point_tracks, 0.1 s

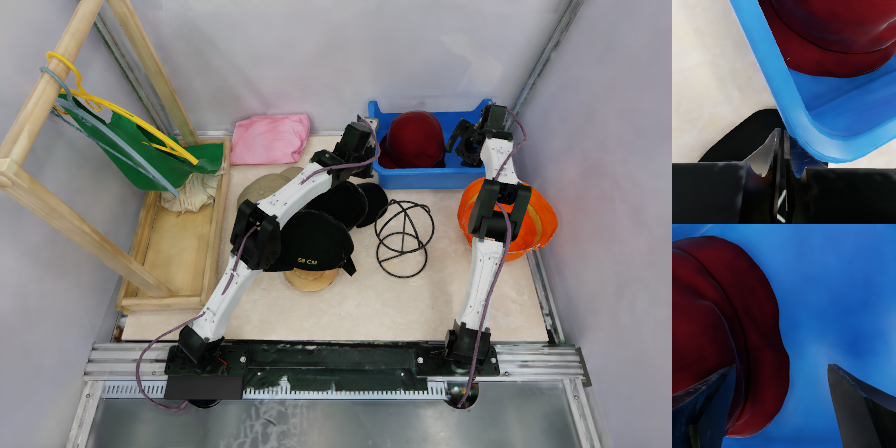R 381 -223 1187, -10 -18 98, 86 47 17, 75. L 99 -168 1095, 45 -28 85, 89 26 -39, 0. Camera 983, -2 -50 -87
0: (472.1, 154.4, 1.070)
1: (442.9, 146.8, 1.179)
2: (466.9, 161.8, 1.195)
10: (352.5, 173.7, 0.993)
11: (372.5, 167.9, 1.091)
12: (366.2, 166.5, 1.099)

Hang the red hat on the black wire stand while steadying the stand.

0: (471.3, 150.2, 1.048)
1: (440.6, 137.3, 1.149)
2: (462.8, 159.2, 1.177)
10: (353.0, 172.9, 0.993)
11: (373.8, 167.0, 1.089)
12: (367.6, 165.6, 1.097)
